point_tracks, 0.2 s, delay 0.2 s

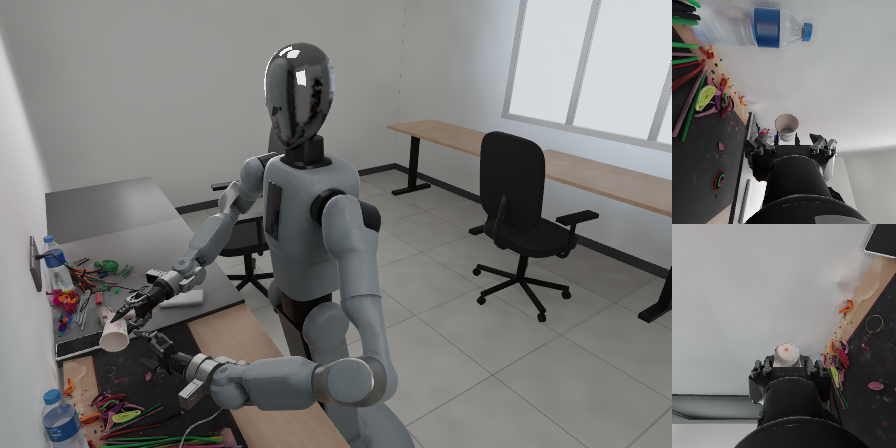R -597 283 1172, -37 45 -81, -4 87 49, 55. L -512 316 1116, -92 -22 33, 4 -88 -47, 92. Camera 927, 0 -91 -42
0: (147.9, 302.2, 1.270)
1: (112.6, 317.9, 1.154)
2: (118.6, 338.8, 1.191)
10: (174.5, 361.4, 1.076)
11: (133.5, 329.9, 1.089)
12: (141.3, 362.3, 1.142)

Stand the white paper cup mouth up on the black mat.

0: (147.5, 302.6, 1.268)
1: (112.5, 319.5, 1.154)
2: (118.1, 338.4, 1.188)
10: (173.8, 360.1, 1.080)
11: (132.2, 329.1, 1.090)
12: (140.4, 361.1, 1.145)
